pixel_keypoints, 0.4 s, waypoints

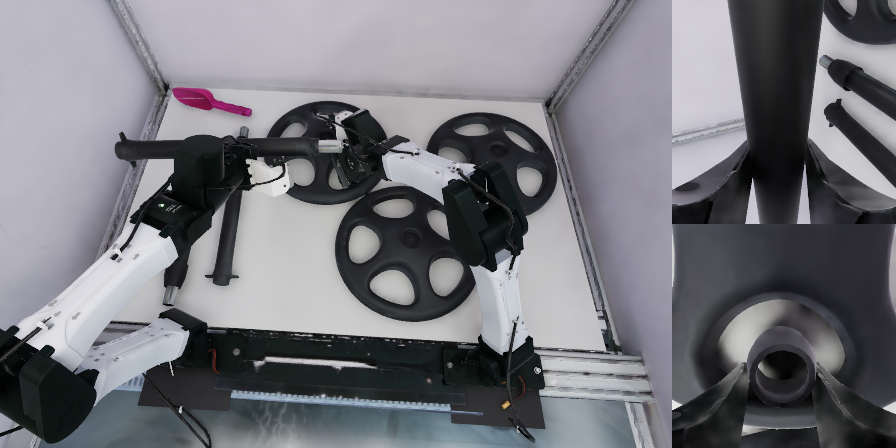R 32 -130 953, -33 -12 94, 85 -47 24, 46. L -198 -147 733, 26 -58 77, 4 80 59, 37. Camera 825, 0 -46 -89

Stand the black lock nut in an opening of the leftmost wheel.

R531425508508426511514420500 L367432500400394485398380515
